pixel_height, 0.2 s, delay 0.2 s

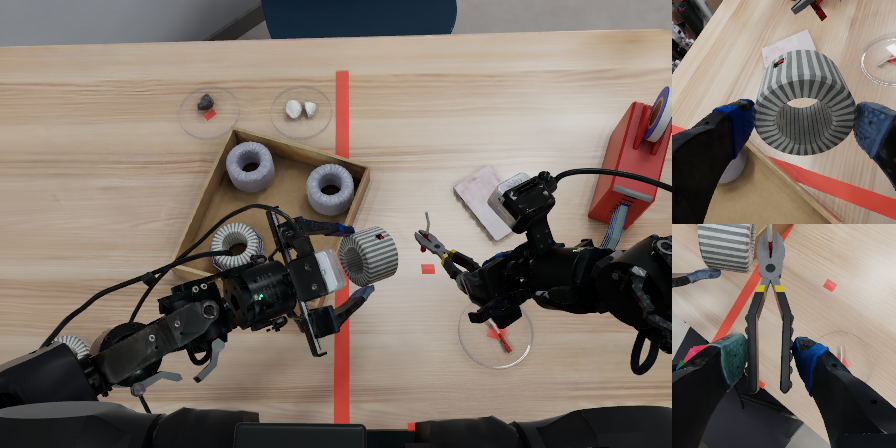R 126 666 223, -54 79 29, 77 33 55, 29. L 3 716 260, 81 39 43, 32 33 -89, 62. Camera 865, -3 92 39, 100 3 0

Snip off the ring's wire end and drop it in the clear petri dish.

R494311161490504483471 L358261147504500500484
